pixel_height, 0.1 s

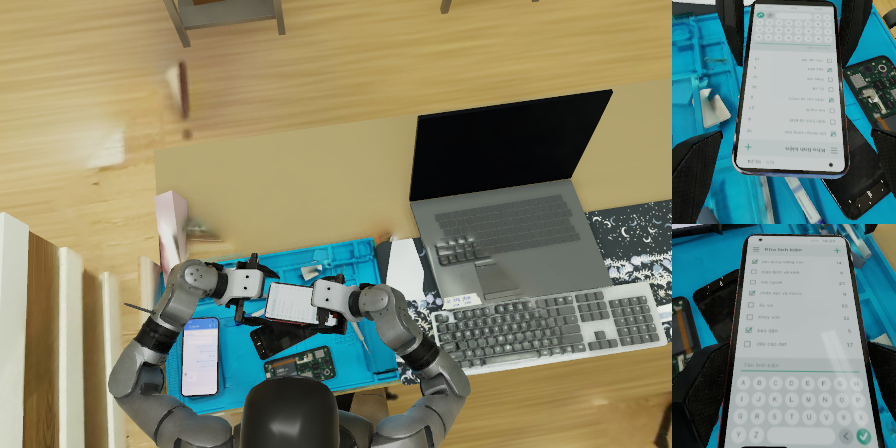R -46 1028 171, -78 62 9, 14 3 99, 76. L -120 1002 178, 76 64 -10, -10 -4 -99, 82. Camera 1107, 0 95 31, 100 0 0

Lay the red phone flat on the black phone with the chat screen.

R311304088503499502486 L274298112503501500500
